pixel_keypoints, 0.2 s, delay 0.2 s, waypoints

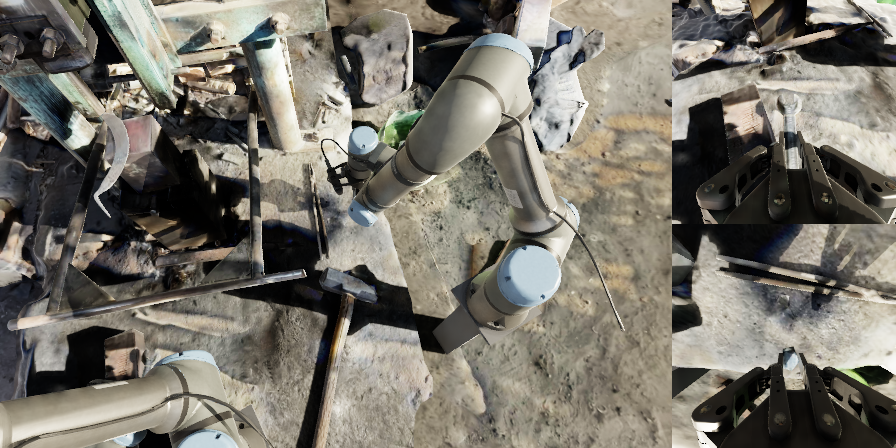R 71 -84 1361, 0 43 90, -35 -85 41, 25. L -502 413 1101, 6 -17 98, 100 7 -5, 21. Camera 1520, 0 -42 -91

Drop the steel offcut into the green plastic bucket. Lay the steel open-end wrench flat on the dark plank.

R537405526535440528533432521 L263761502289720504282722501
